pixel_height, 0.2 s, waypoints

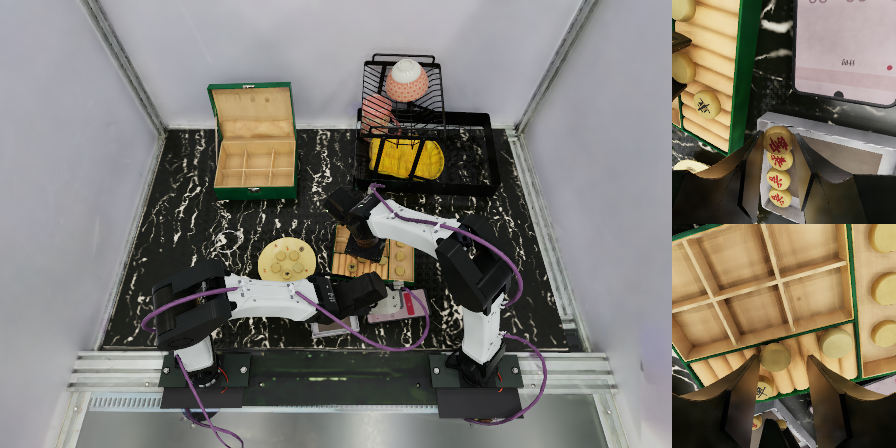R 61 907 436, 14 95 30, 94 -3 -35, 40. L 21 918 338, 35 82 45, 12 44 -89, 24. Camera 950, -1 86 51, 100 1 0

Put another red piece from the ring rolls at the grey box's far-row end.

R363255041501500502501 L348295026499499500489
